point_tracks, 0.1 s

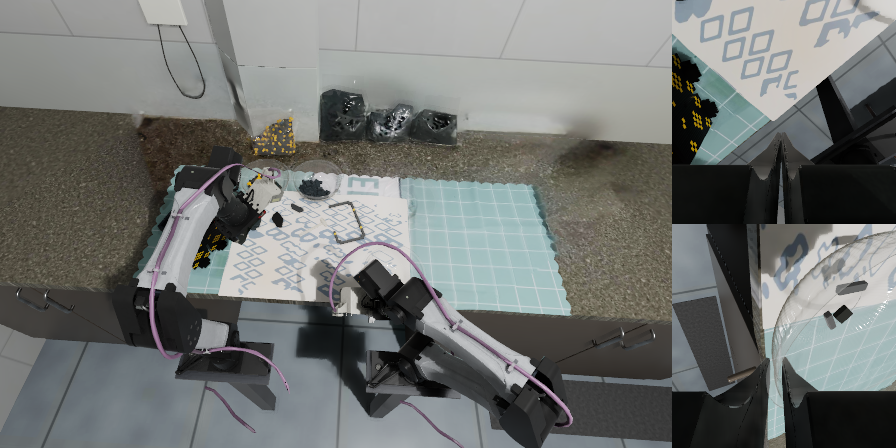R 149 193 899, -4 17 99, 1 -99 17, 9. L -224 35 866, 20 35 92, 68 62 -39, 0. Camera 952, 2 -55 -84
0: (407.3, 304.3, 0.780)
1: (396.2, 307.6, 0.896)
2: (395.9, 295.8, 0.901)
10: (217.4, 220.9, 0.756)
11: (245.1, 241.3, 0.862)
12: (240.2, 236.0, 0.869)

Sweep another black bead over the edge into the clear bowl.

0: (416.9, 299.1, 0.795)
1: (405.9, 303.1, 0.910)
2: (405.5, 295.0, 0.914)
10: (217.3, 221.1, 0.752)
11: (246.5, 241.3, 0.857)
12: (241.7, 235.9, 0.865)
